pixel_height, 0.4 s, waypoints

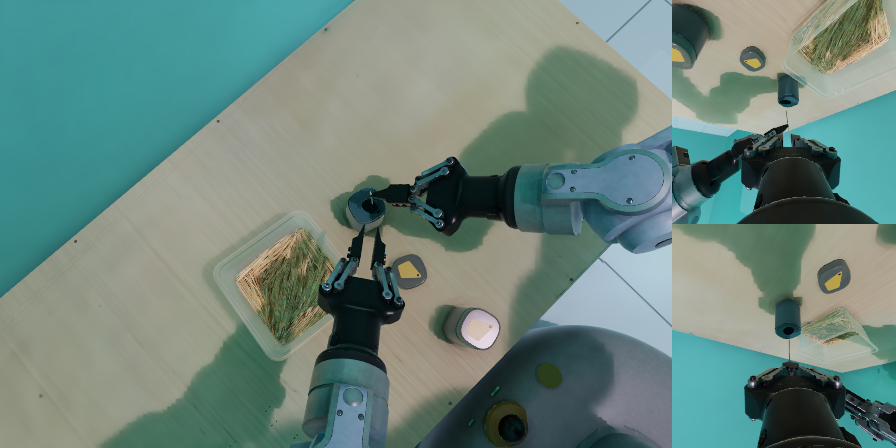R 54 615 156, -80 58 16, -19 0 -98, 0. L 42 576 98, 15 54 83, -98 0 18, 15. Camera 756, 0 98 19, 100 0 0

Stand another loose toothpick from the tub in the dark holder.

R367201122511497499499 L370233181500500500501
